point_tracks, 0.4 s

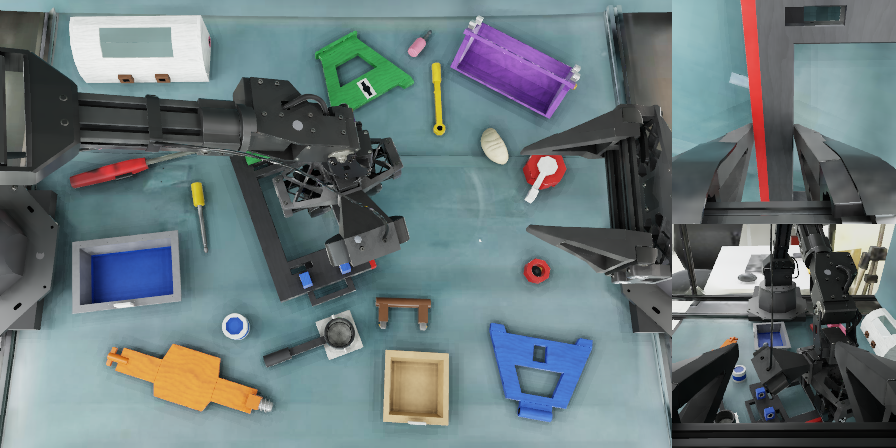R 181 -31 510, -100 -3 1, 3 -97 24, 65. L 4 -37 780, 0 26 97, -94 34 -9, 26. Camera 783, 0 -26 -97
0: (682.7, 192.9, 0.509)
1: (546.7, 236.6, 0.500)
2: (541.5, 143.0, 0.520)
10: (339.4, 164.0, 0.664)
11: (322.7, 201.8, 0.778)
12: (354.8, 190.4, 0.782)

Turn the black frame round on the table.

0: (682.7, 192.9, 0.509)
1: (546.8, 236.6, 0.500)
2: (541.5, 143.0, 0.520)
10: (339.0, 166.5, 0.671)
11: (331.7, 200.5, 0.786)
12: (345.6, 195.5, 0.788)
